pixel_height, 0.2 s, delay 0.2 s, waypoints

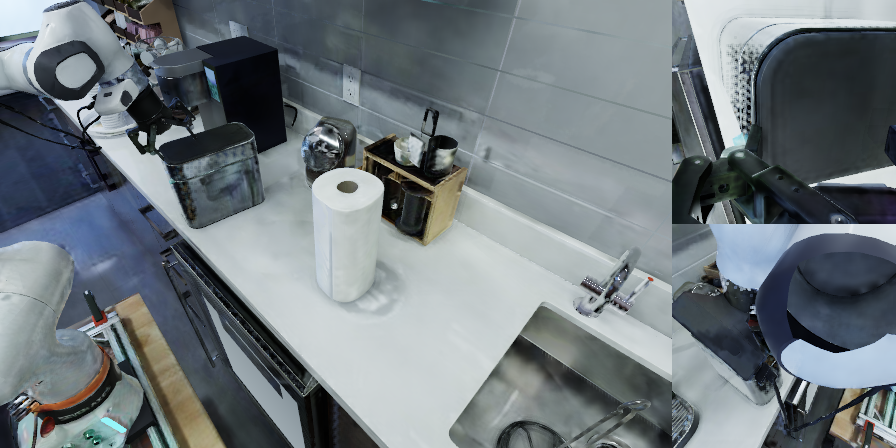R -388 476 794, 28 94 17, 77 -33 55, 88. Camera 698, 0 68 74, 100 0 0

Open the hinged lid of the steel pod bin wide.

R181145229501498503499
